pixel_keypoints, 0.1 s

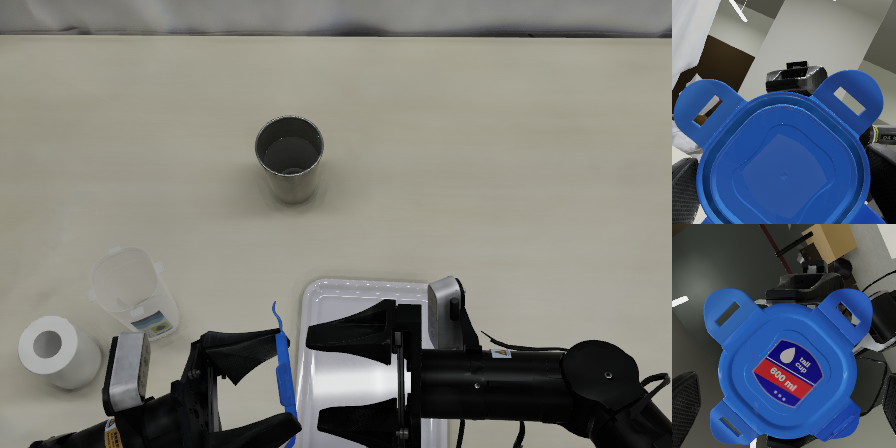R -6 133 650, -99 -1 11, 6 80 60, 98. L -51 135 649, 90 -41 -14, 15 59 -79, 87. Camera 994, 0 -37 -93

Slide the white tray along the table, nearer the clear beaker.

R620733498473649498485796502 L319813500445791517436685485
